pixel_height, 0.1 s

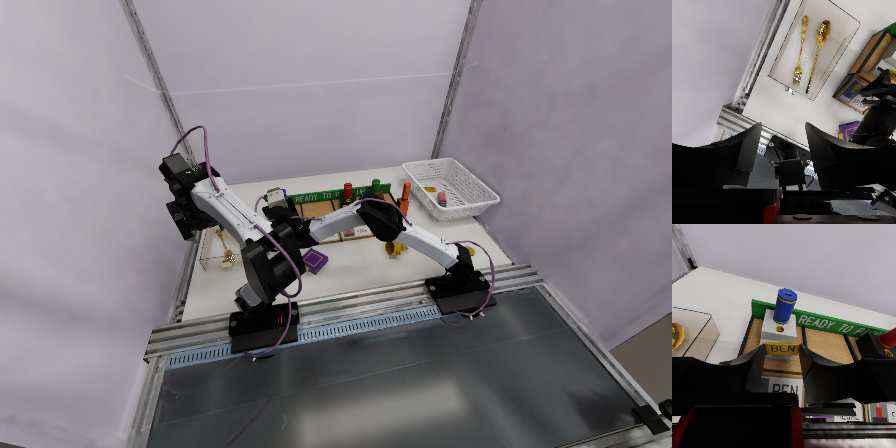R -192 655 781, -21 7 98, 94 -24 22, 53. L -359 528 547, -37 81 45, 77 0 64, 70. Camera 756, 0 68 74, 100 0 0

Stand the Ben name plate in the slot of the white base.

R284209113504503506459 L208231228500500500501
